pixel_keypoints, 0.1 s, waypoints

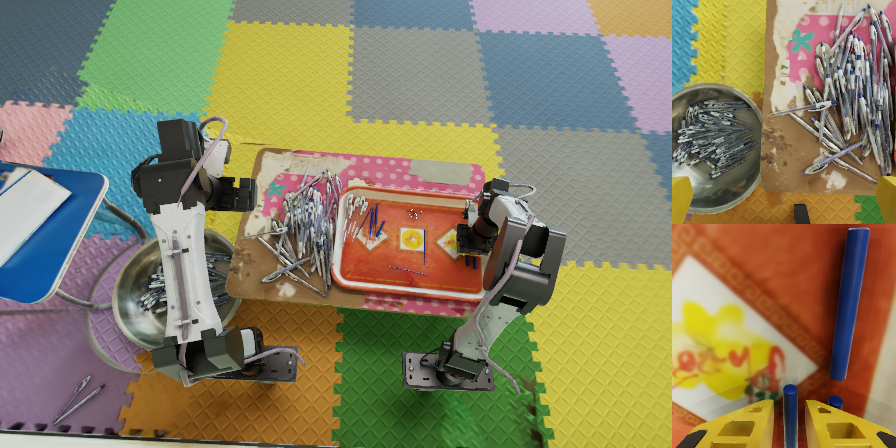R 354 73 1056, -3 47 88, 99 11 -3, 15. L -227 -60 782, 3 -2 100, 100 5 -3, 94. Camera 984, 1 -46 -89

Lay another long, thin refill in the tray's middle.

R647501463626532467637533467 L365449500415457500359453500
